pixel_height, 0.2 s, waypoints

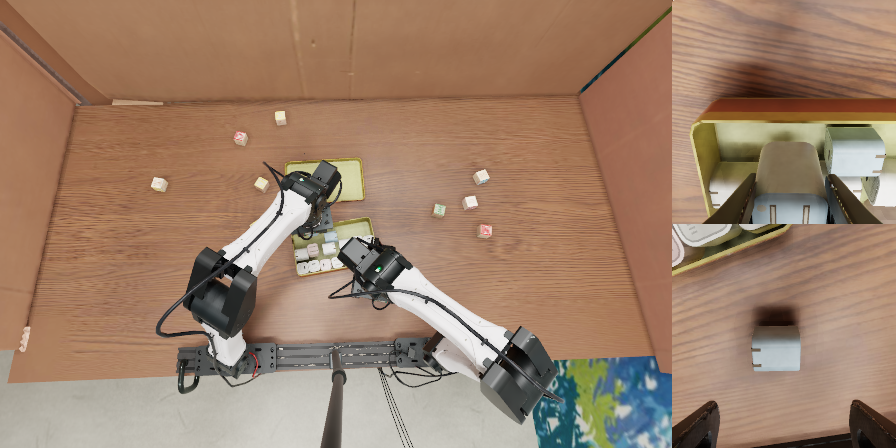R 95 839 90, 1 100 -1, 99 -1 -15, 64. L -60 850 248, 0 100 0, 98 0 17, 29. Camera 932, 0 96 29, 100 0 0

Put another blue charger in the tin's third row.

R374290093500500500499 L310233073498500501490
